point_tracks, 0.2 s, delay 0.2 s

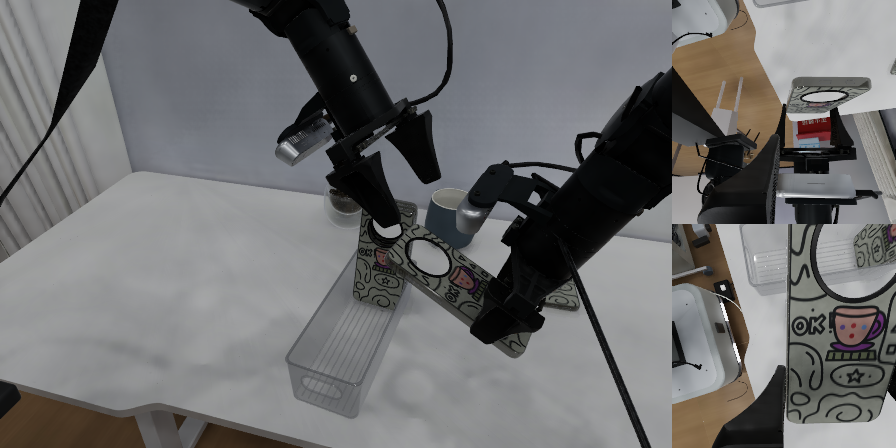R 166 82 491, -32 68 66, 52 -46 72, 80. L 73 -34 485, 51 84 19, 50 -47 73, 97. Camera 516, 0 -84 -54
0: (572.5, 224.6, 0.412)
1: (482.4, 333.4, 0.455)
2: (509.5, 277.2, 0.527)
10: (347.9, 85.5, 0.462)
11: (428.3, 168.9, 0.527)
12: (382.5, 217.3, 0.442)

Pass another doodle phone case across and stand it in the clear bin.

0: (572.6, 224.6, 0.412)
1: (484.3, 329.7, 0.459)
2: (508.2, 280.0, 0.523)
10: (356.7, 134.4, 0.485)
11: (433.2, 209.5, 0.549)
12: (387.8, 262.4, 0.464)
